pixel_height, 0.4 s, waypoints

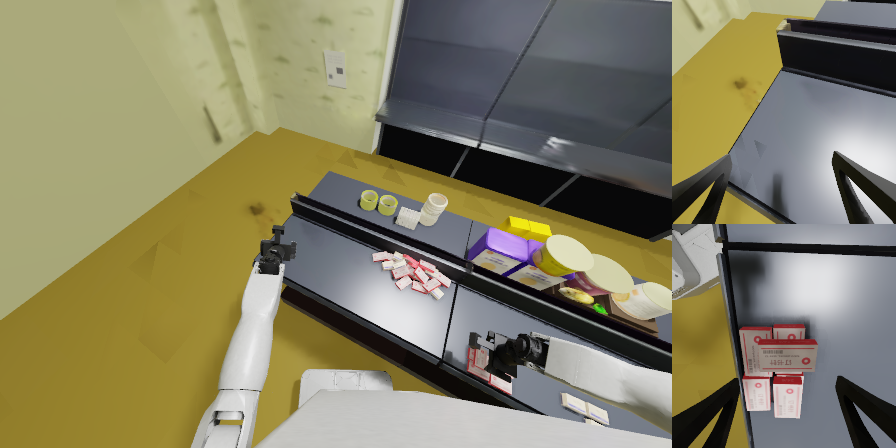R 530 871 55, -1 100 1, 44 0 90, 84. L -227 778 452, -6 61 79, 99 14 -3, 89. Base. Camera 955, 0 82 58, 100 0 0

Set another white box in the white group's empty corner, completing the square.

R484348089501507502494 B500500500
